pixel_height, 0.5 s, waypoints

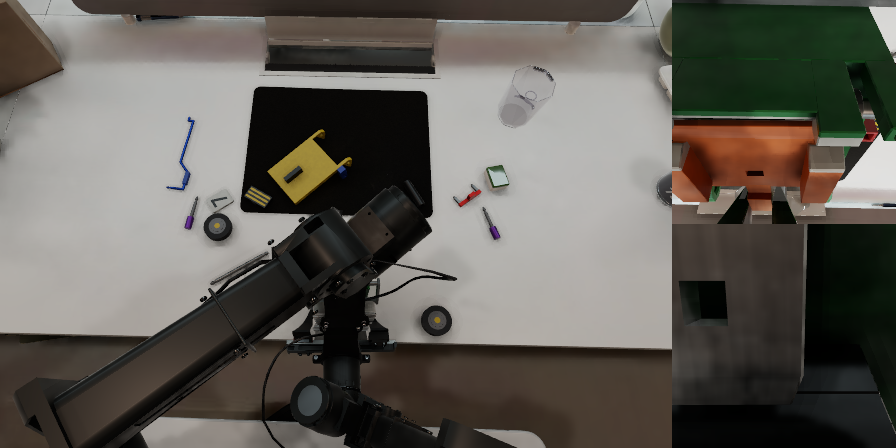R 9 726 132, -1 26 96, 100 0 1, 76. L 7 577 195, -2 90 44, -100 0 -4, 10. Camera 756, 0 94 35, 100 0 0

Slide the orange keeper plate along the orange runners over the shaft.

R340302031500500500460 L341243178498501500490
